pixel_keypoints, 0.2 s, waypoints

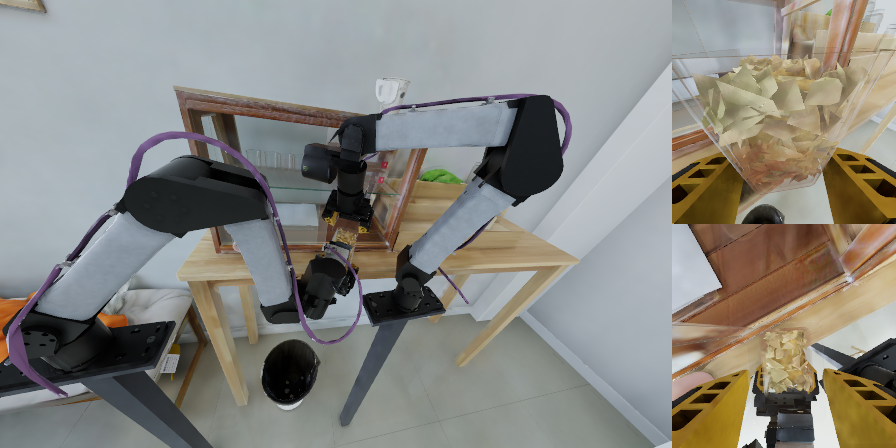R 31 2 511, 0 61 79, 95 25 -19, 67. L 11 114 551, 32 -31 89, 93 29 -23, 66. Camera 409, 13 -85 -52

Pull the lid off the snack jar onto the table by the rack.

R515452500498496497526507501 L488595500511562507495553493
